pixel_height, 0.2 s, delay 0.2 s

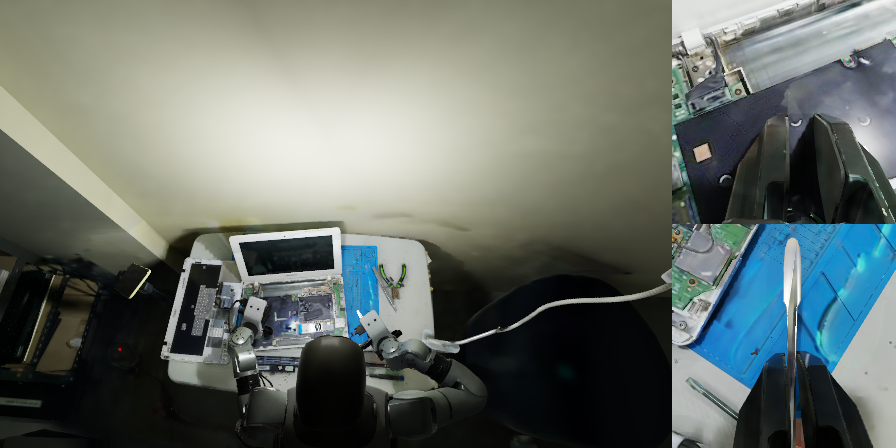R 85 1132 189, -29 83 48, 85 -1 53, 4. L -217 1164 265, 28 63 73, 93 0 -36, 12. Camera 1187, -1 91 42, 100 1 0

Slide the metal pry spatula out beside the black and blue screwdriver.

R377373058501435502496 L267308020497499500499
